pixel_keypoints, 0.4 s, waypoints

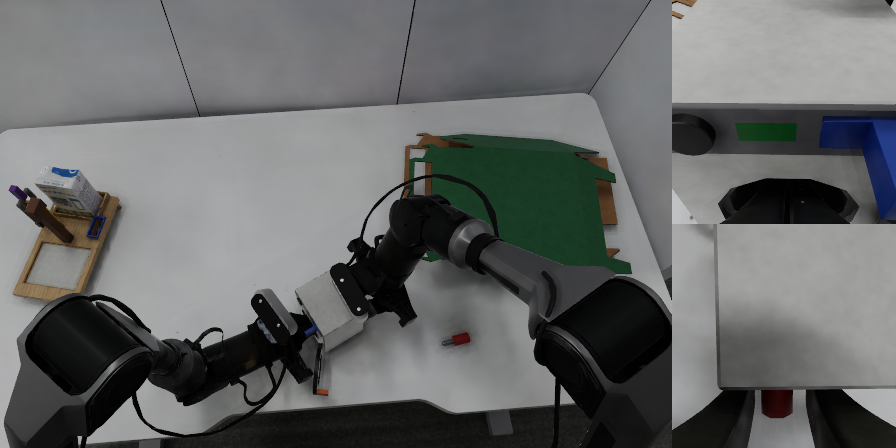R 45 123 813, -29 58 76, -52 -76 38, 26. L -28 155 837, 76 -21 62, 52 76 -39, 0. Camera 845, 0 -45 -89

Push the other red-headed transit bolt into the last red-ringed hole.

R598546453573631459555587463 L418686500486657501477637503
